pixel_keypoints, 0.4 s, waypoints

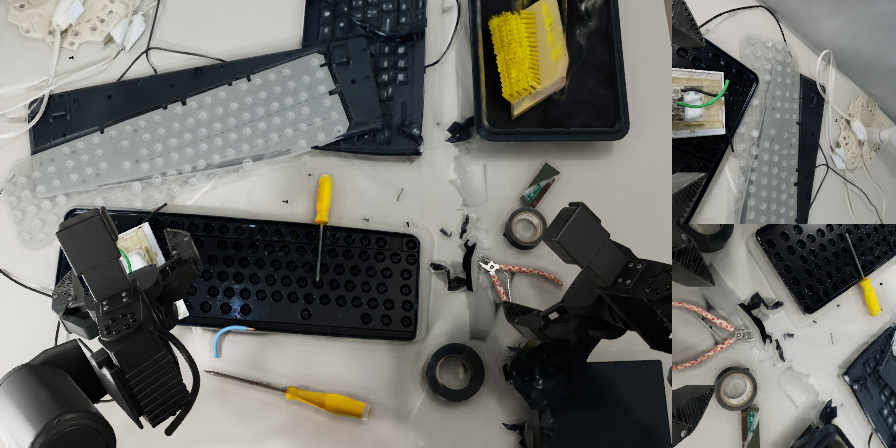R 226 57 1050, -39 -7 92, 62 -76 21, 86. L -235 32 1012, -28 -39 88, 91 -40 11, 106. Camera 1091, 0 -26 -96

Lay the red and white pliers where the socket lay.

R733590543654614544696535538 L282559431324401408213470420
